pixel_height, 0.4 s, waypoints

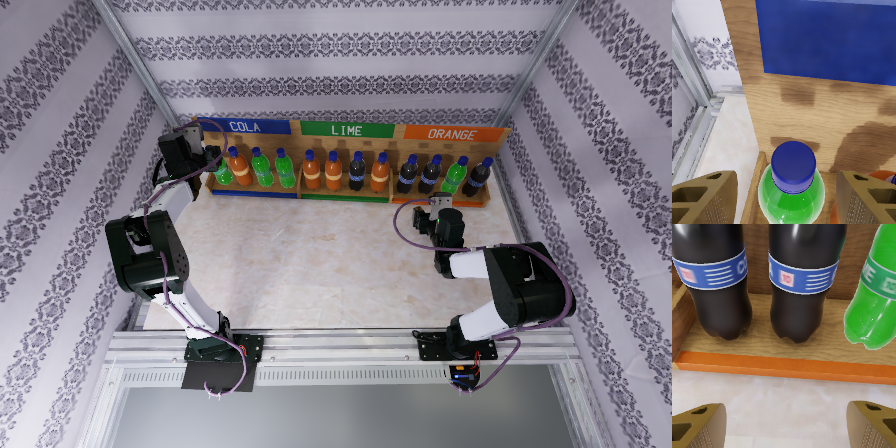R 279 774 488, 2 40 92, 100 -5 0, 60. L -402 662 631, -8 44 89, 100 0 9, 49. Camera 848, -1 87 49, 100 1 0

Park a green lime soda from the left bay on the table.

R420197119517513502499 L210149169499500500499
